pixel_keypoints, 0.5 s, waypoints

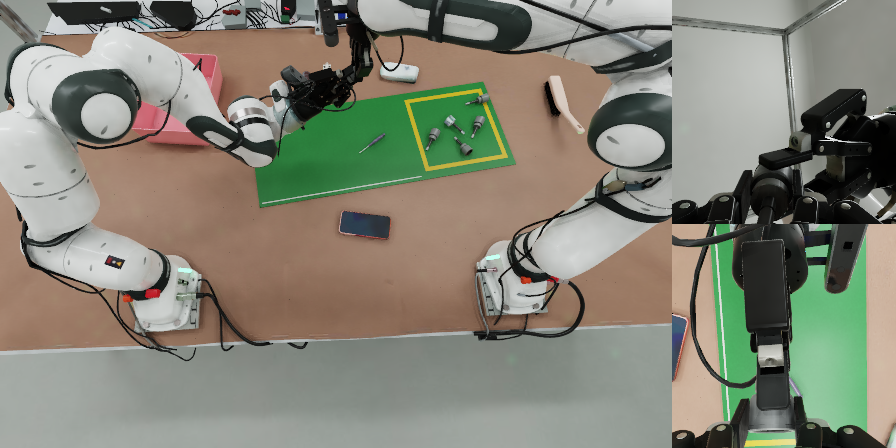R 52 -372 796, -5 32 95, -16 -94 31, 35. L 40 -368 807, 83 -33 -46, -52 -15 -84, 32. Camera 1018, 1 -31 -95

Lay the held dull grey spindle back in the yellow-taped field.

R528208500522278507520268493 L478315500508264483524291516
